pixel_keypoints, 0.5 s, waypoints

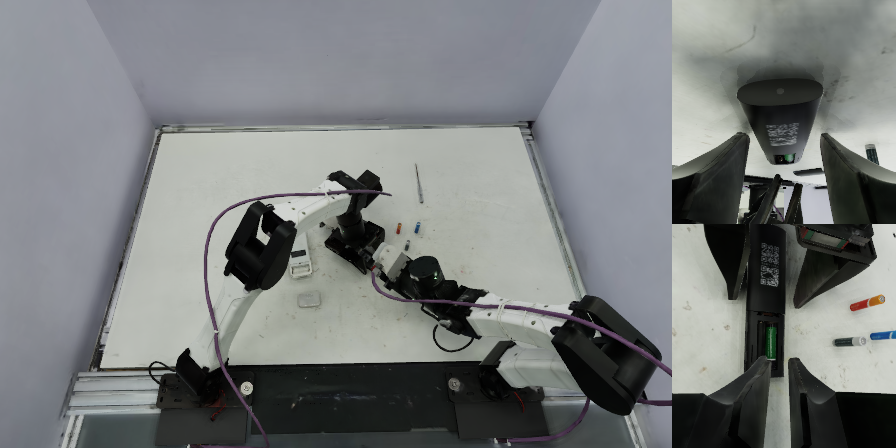R 141 113 987, -48 -30 82, 58 -81 5, 13. L 84 89 1042, 19 63 75, 64 -66 39, 62. Camera 950, -2 -52 -85

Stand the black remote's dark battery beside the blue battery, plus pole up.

R593603499556577498562564498 L526508500539543493528562507
